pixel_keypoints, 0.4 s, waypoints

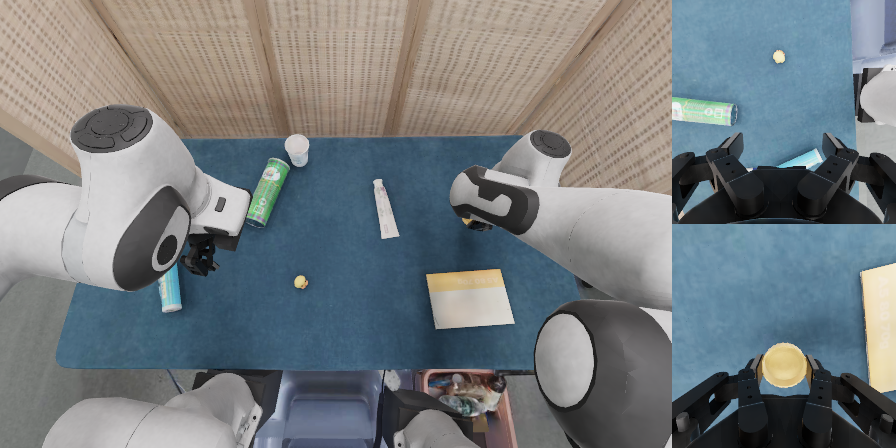R 368 -22 847, 0 36 93, -16 92 -35, 44. L -216 35 594, -3 39 92, -18 90 -38, 85. Camera 877, 0 -35 -94

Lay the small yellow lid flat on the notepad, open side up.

R653553417632563421632577437
